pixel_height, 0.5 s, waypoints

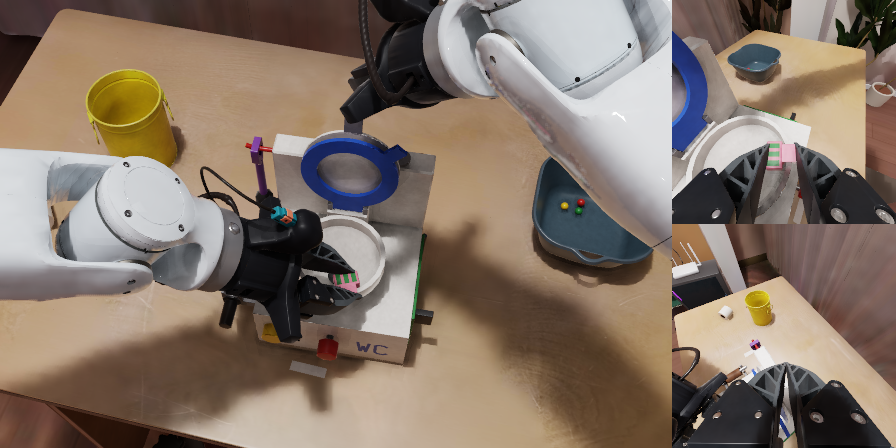R 25 510 453, -47 75 47, 70 0 71, 0. L 7 666 322, 72 68 13, 18 -1 -98, 27. Camera 809, 0 86 51, 100 0 0

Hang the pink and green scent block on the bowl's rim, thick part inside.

R362086298 L343287138500500500491
